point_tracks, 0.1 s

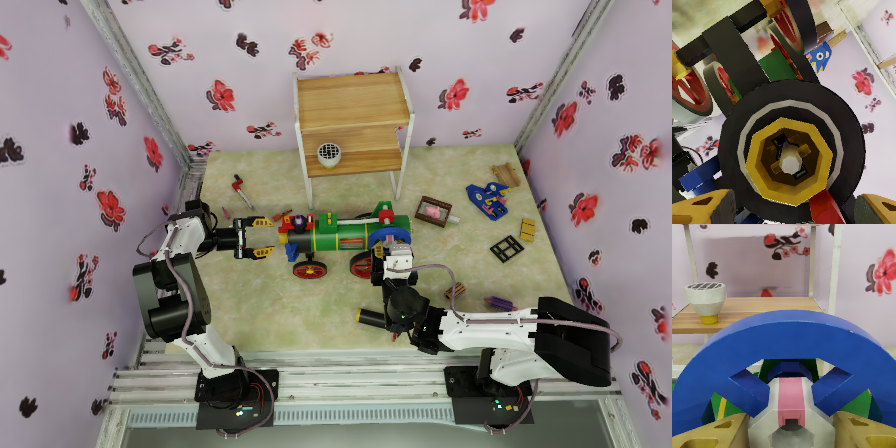R 124 50 825, -3 -85 53, 100 -5 -3, 34. L -170 32 922, 92 -4 39, -3 -100 -4, 52. Camera 961, -2 -53 -85
0: (396.1, 295.3, 0.761)
1: (378.4, 246.3, 0.826)
2: (401.8, 245.1, 0.825)
10: (221.0, 239.3, 0.875)
11: (269.2, 222.4, 0.921)
12: (270.3, 250.5, 0.923)

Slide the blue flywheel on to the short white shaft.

0: (395.7, 291.6, 0.765)
1: (385.5, 242.6, 0.829)
2: (394.2, 242.2, 0.829)
10: (221.0, 239.3, 0.875)
11: (269.2, 222.6, 0.921)
12: (270.3, 250.3, 0.923)
